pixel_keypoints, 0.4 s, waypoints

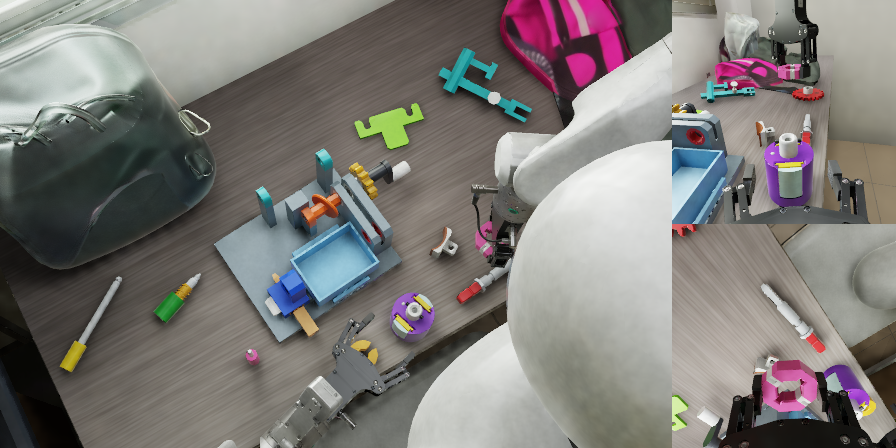R 218 19 1137, 0 34 94, -7 94 -34, 49. L 69 162 1152, 70 -66 27, 71 66 -22, 69. Camera 1220, 0 -32 -95

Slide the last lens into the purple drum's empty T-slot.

R635526500623555494622582506 L488760488573708501524636502
